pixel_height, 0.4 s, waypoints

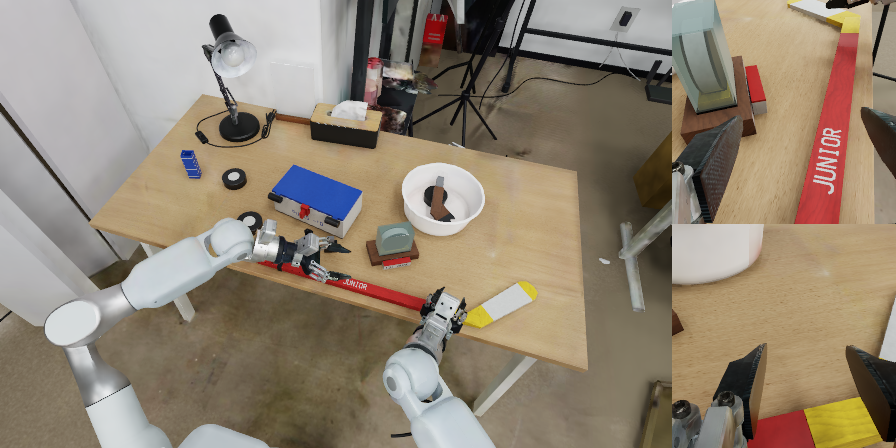R 285 883 460, 50 40 77, 84 -1 -54, 49. L 31 869 539, 94 35 -1, -2 3 -100, 69. Camera 952, 0 79 61, 100 0 0

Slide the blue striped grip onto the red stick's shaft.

R423287077502448500499 L297243091502457491501
